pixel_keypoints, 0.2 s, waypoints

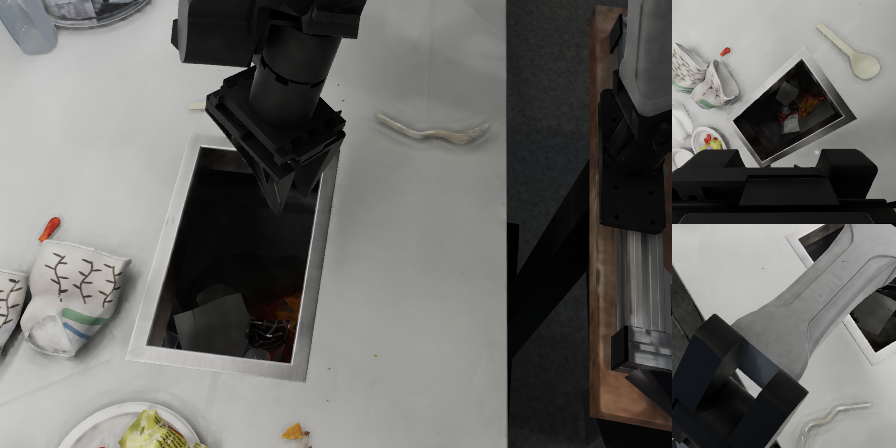R -43 -27 621, -29 52 80, 68 -48 56, 34. Camera 650, 0 -47 -88

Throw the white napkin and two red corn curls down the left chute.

done
